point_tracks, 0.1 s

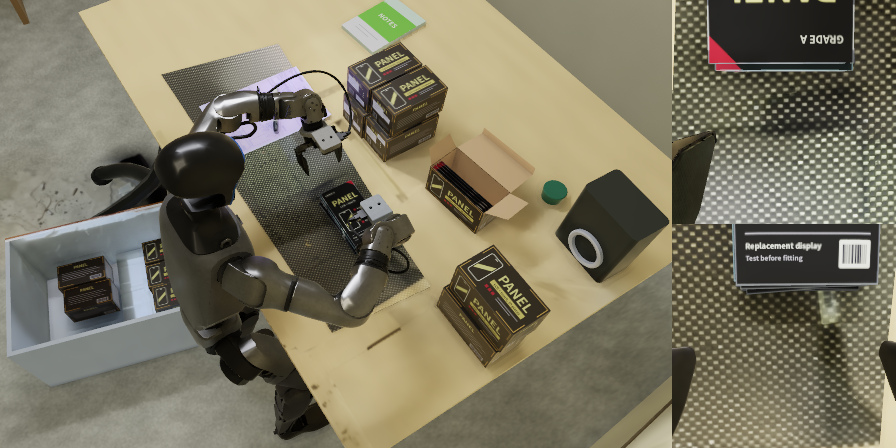R 90 41 1312, -22 16 96, 87 -41 26, 81. L -32 -144 1424, 20 80 57, -87 42 -27, 81. Camera 1239, 1 -51 -86
0: (393.1, 235.0, 1.196)
1: (357.0, 252.1, 1.299)
2: (395.7, 233.1, 1.325)
10: (311.6, 120.1, 1.357)
11: (304.4, 172.8, 1.411)
12: (340.9, 156.6, 1.438)

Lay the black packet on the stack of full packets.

done
